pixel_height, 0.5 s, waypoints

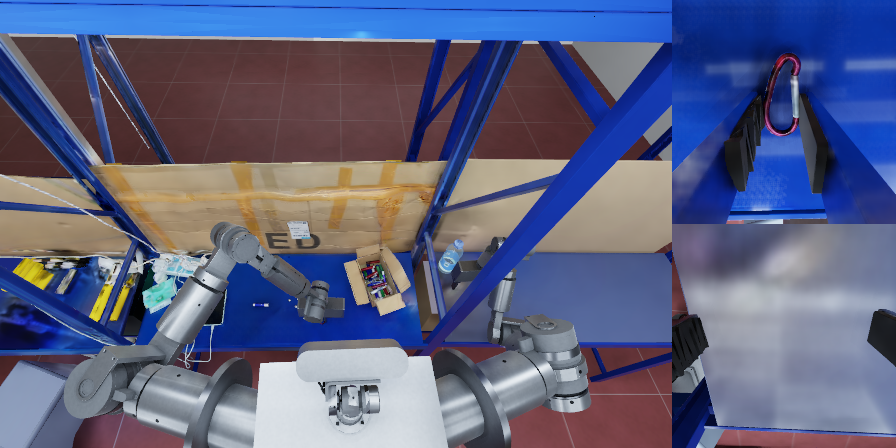R 535 1224 561, -1 100 -2, 100 1 7, 96. L -36 1286 444, 0 100 0, 100 0 -2, 21. Camera 1299, 1 82 57, 100 -1 0

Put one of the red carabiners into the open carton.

L322316046500500500496
